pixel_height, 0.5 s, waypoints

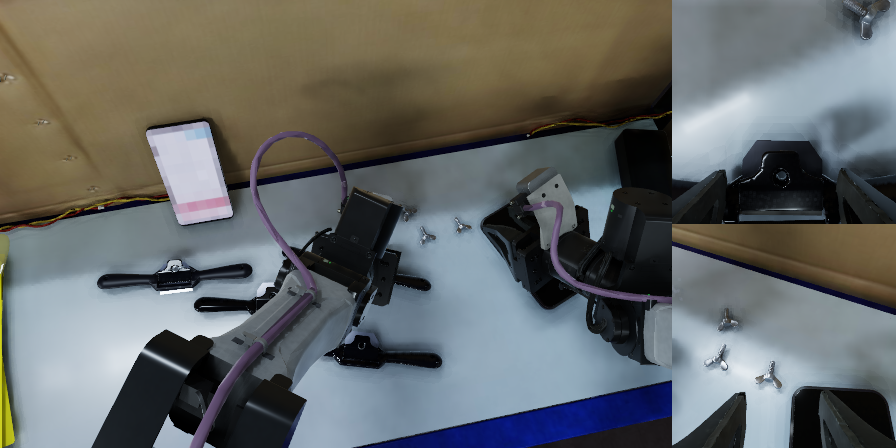R 216 661 303, -50 55 67, 80 1 59, 37. L 28 716 271, 13 87 47, 97 0 -26, 58. Camera 739, 0 91 42, 100 0 0

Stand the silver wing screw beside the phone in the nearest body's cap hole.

R504223079500500500499 L358253056500500501501
